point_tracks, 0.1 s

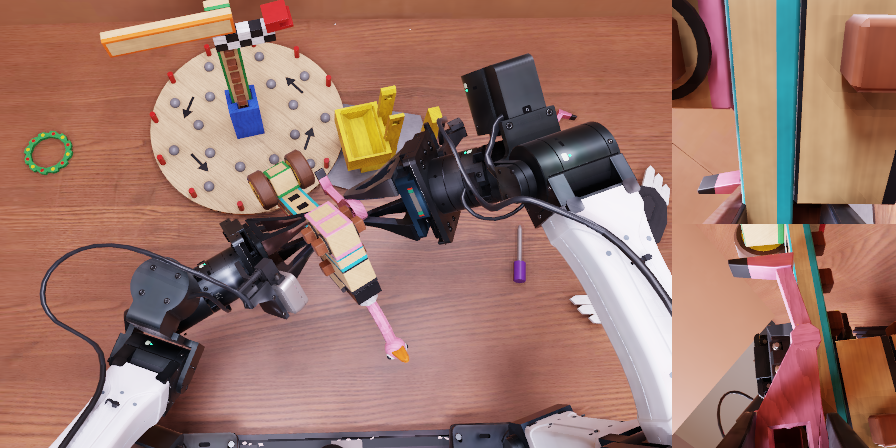R 30 -22 620, -85 19 50, 43 80 42, 28. L -33 5 681, 84 -50 19, 36 79 50, 27. Camera 895, 1 -33 -95
0: (470.3, 178.5, 0.561)
1: (354.8, 185.8, 0.610)
2: (372.7, 221.7, 0.630)
10: (220.0, 280.9, 0.658)
11: (315.9, 243.4, 0.693)
12: (301.0, 212.8, 0.669)

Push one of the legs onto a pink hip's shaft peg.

0: (468.1, 180.2, 0.560)
1: (357.6, 198.5, 0.614)
2: (365.1, 213.5, 0.623)
10: (220.0, 280.8, 0.658)
11: (311.8, 234.8, 0.686)
12: (305.5, 221.7, 0.676)
